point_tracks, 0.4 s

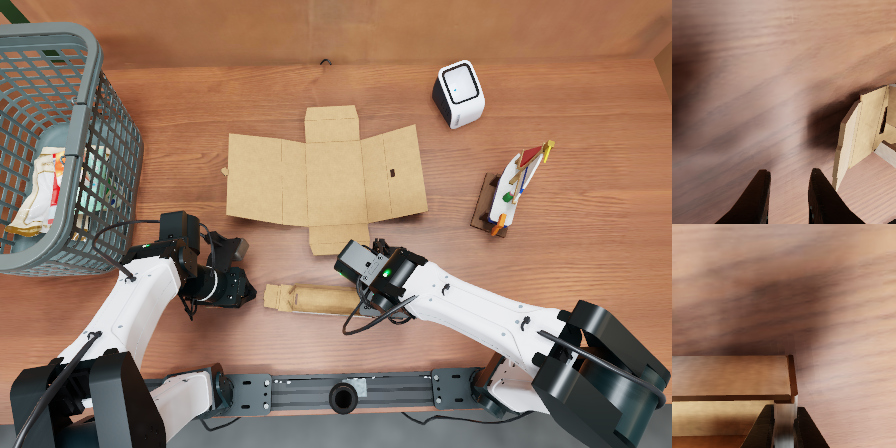R 97 156 757, 4 31 95, 100 5 -6, 9. L -174 138 751, 42 32 85, 90 -9 -42, 18. Camera 793, 0 -33 -95
0: (390.7, 295.0, 0.643)
1: (377.8, 303.0, 0.758)
2: (392.5, 304.0, 0.756)
10: (202.5, 283.1, 0.649)
11: (254.6, 294.5, 0.743)
12: (238.9, 294.7, 0.759)

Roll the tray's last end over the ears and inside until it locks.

0: (391.4, 295.4, 0.645)
1: (379.2, 303.7, 0.759)
2: (392.0, 304.4, 0.758)
10: (215.6, 284.9, 0.665)
11: (269.5, 295.7, 0.752)
12: (253.0, 296.2, 0.772)
